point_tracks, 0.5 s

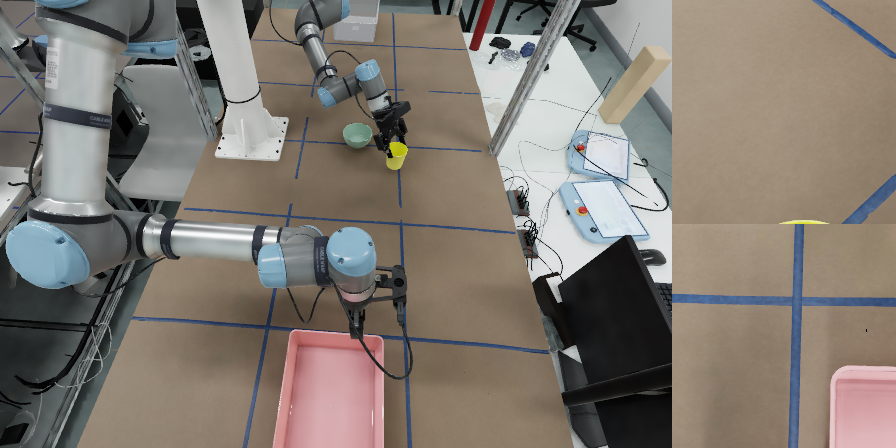R 52 204 802, 9 54 84, -4 84 -54, 88. L 227 -267 1277, 41 80 44, -70 58 -41, 78. Camera 998, 0 -57 -82
0: (356.0, 292.4, 0.702)
1: (358.4, 289.8, 0.831)
2: (358.1, 335.2, 0.774)
10: (386.4, 121.6, 1.224)
11: (389.1, 158.5, 1.257)
12: (405.6, 145.3, 1.297)

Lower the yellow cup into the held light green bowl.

10: (385.6, 116.9, 1.216)
11: (391.8, 151.4, 1.257)
12: (401.7, 143.6, 1.281)
